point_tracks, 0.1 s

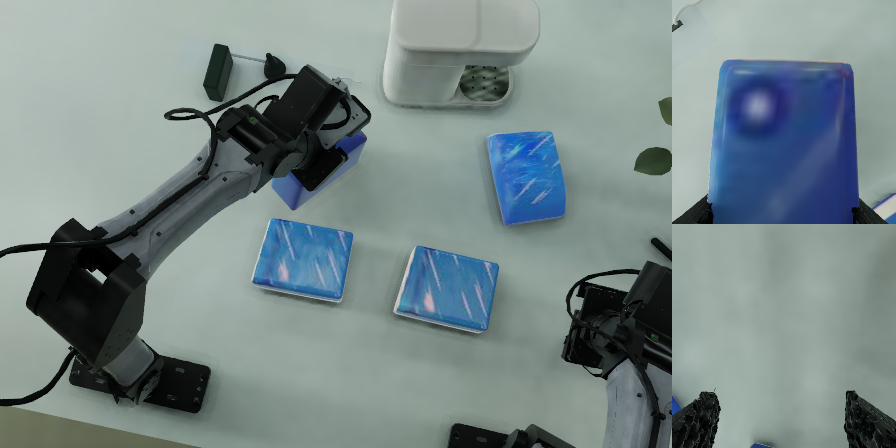R 351 134 999, 2 -5 100, -24 97 5, 63. L -20 -104 1003, 29 -5 96, 65 74 -16, 48. Camera 1072, 0 -22 -98
0: (611.8, 335.1, 0.879)
1: (588.1, 289.7, 0.997)
2: (573.3, 345.6, 1.001)
10: (293.3, 147.4, 0.889)
11: (337.8, 169.0, 0.998)
12: (307.2, 135.0, 1.009)

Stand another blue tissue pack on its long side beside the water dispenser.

0: (611.7, 335.2, 0.879)
1: (588.0, 290.1, 0.997)
2: (573.4, 345.4, 1.001)
10: (323.9, 127.6, 0.883)
11: (369.2, 143.9, 0.986)
12: (361.6, 128.5, 0.991)
